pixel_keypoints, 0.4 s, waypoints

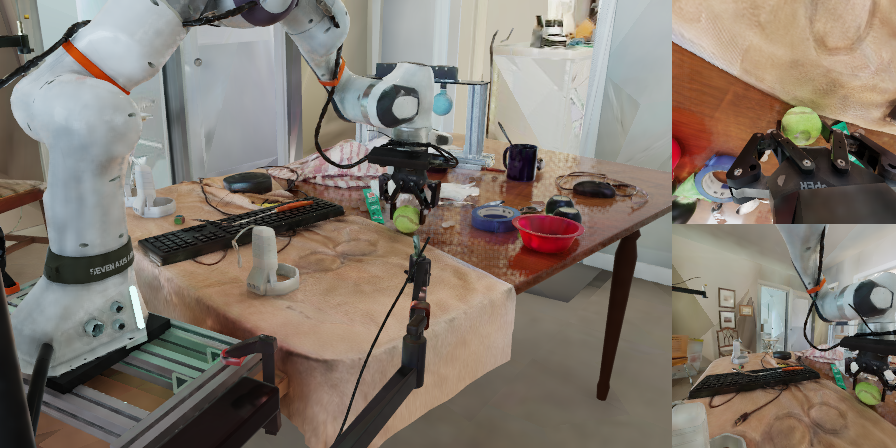R 163 -11 1395, 0 94 35, -88 -16 45, 64. Camera 492, 0 -94 -34

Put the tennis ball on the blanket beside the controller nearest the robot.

R572401491578481497561476484
